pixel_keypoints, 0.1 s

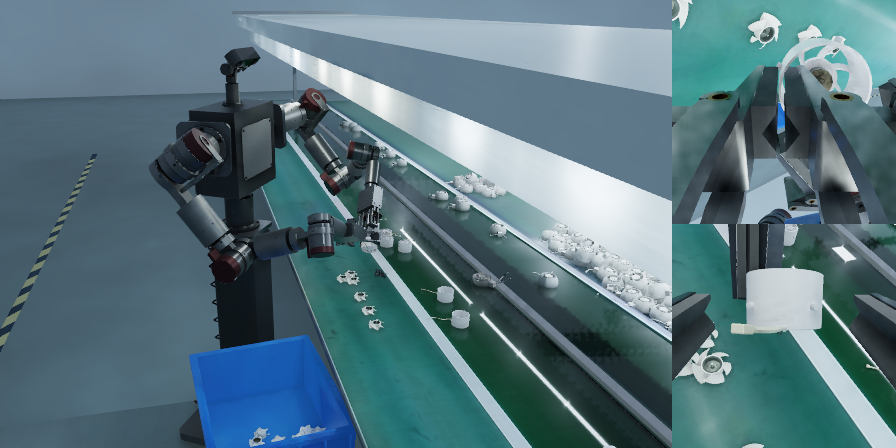R 94 59 1891, 40 20 90, 92 -10 -38, 73. L 96 60 1943, -12 87 -47, 62 -31 -72, 3. Camera 871, 0 -94 -34

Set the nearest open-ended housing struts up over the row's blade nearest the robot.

R515522497514530500544526498 L534483507530527504528529500
